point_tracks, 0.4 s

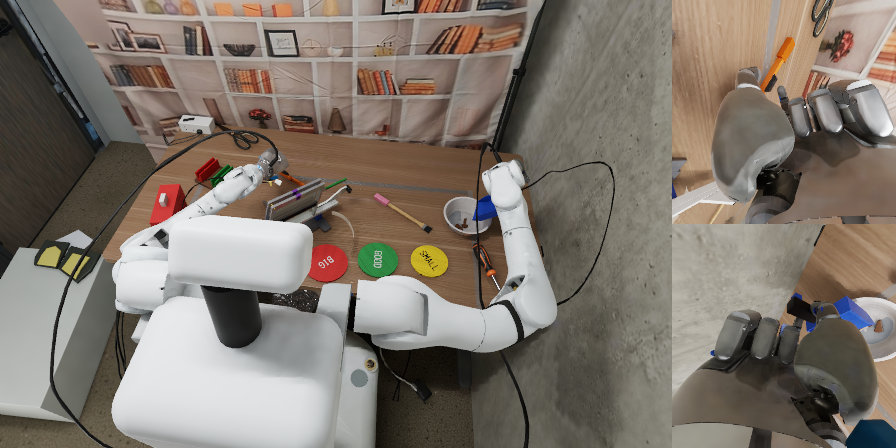R 538 -83 1213, 58 63 52, -41 78 -48, 18, tips -61 -152 229, -58 -179 229, -31 -148 132, -10 -150 128, 9 -157 121. L -233 -188 1440, -43 8 90, 48 -82 30, 36, tips -60 148 218, -61 196 219, -28 156 122, -8 158 118, 12 163 109. Camera 1106, 0 -61 -79
0: (495.0, 170.2, 1.151)
1: (510.7, 192.7, 1.222)
2: (508.3, 201.8, 1.203)
3: (-0.061, -0.152, 0.229)
4: (-0.058, -0.179, 0.229)
5: (-0.031, -0.148, 0.132)
6: (-0.010, -0.150, 0.128)
7: (0.009, -0.157, 0.121)
10: (282.7, 166.3, 1.332)
11: (276.9, 167.2, 1.448)
12: (268.8, 179.0, 1.432)
13: (-0.060, 0.148, 0.218)
14: (-0.061, 0.196, 0.219)
15: (-0.028, 0.156, 0.122)
16: (-0.008, 0.158, 0.118)
17: (0.012, 0.163, 0.109)

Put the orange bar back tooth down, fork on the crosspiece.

0: (505.3, 170.6, 1.138)
1: (515.0, 196.5, 1.213)
2: (513.6, 201.2, 1.204)
10: (294.7, 165.0, 1.355)
11: (287.4, 166.1, 1.471)
12: (278.4, 176.4, 1.452)
